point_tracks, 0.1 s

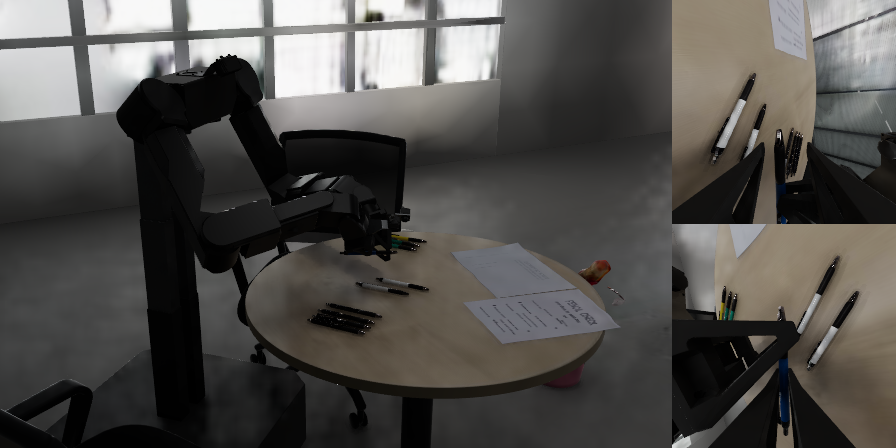R 78 66 1863, 32 57 76, 3 80 -60, 10. L 126 67 1868, 36 75 -56, 1 -60 -80, 47. Camera 797, 0 -94 -34
0: (353.0, 223.2, 1.771)
1: (367.1, 245.9, 1.872)
2: (367.8, 255.7, 1.854)
10: (368.1, 215.3, 1.934)
11: (387.7, 243.4, 1.841)
12: (385.8, 258.8, 1.894)

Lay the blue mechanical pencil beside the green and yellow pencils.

0: (353.0, 223.0, 1.771)
1: (367.4, 246.7, 1.870)
2: (367.9, 254.6, 1.855)
10: (368.1, 215.2, 1.934)
11: (387.1, 248.7, 1.859)
12: (386.5, 253.7, 1.877)
